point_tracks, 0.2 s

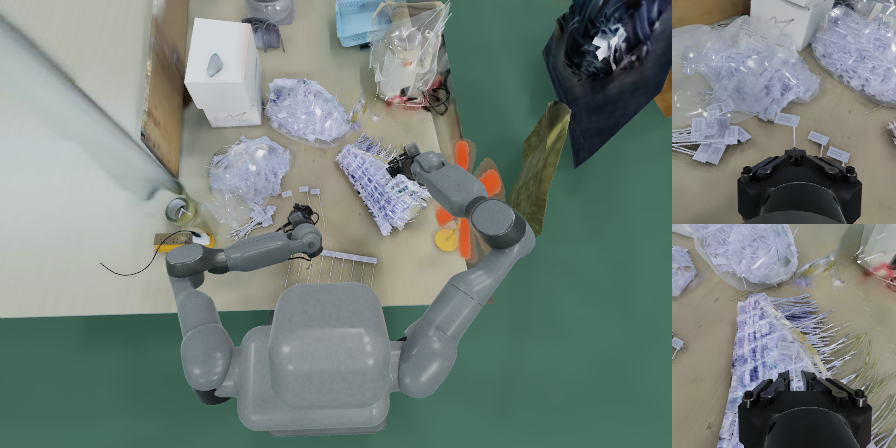R 200 -209 1380, -26 -13 96, 87 -46 18, 19. L -151 -74 1394, -24 -44 86, 85 -52 -3, 1. Camera 1346, 1 -36 -93
0: (403.3, 167.9, 1.266)
1: (384.9, 170.6, 1.377)
2: (393.6, 166.0, 1.384)
10: (301.3, 218.0, 1.291)
11: (298.4, 202.9, 1.394)
12: (293.8, 205.8, 1.394)

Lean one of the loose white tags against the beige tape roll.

0: (403.3, 167.8, 1.266)
1: (384.8, 170.6, 1.377)
2: (393.6, 166.0, 1.384)
10: (297.1, 216.6, 1.271)
11: (294.6, 201.8, 1.375)
12: (290.2, 204.7, 1.376)
